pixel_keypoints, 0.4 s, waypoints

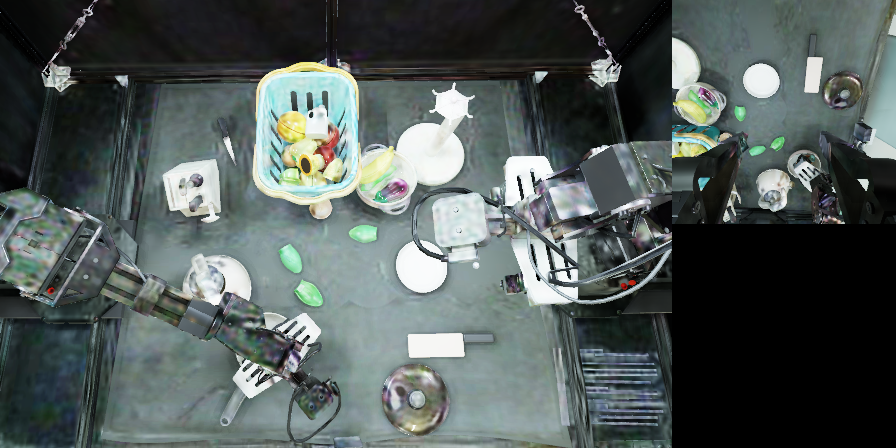R 199 35 575, -10 31 95, 5 95 -31, 61. L -106 224 849, -11 26 96, 73 -64 26, 46. Camera 910, 1 -31 -95

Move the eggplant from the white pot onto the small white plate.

L441676438456658447426700446
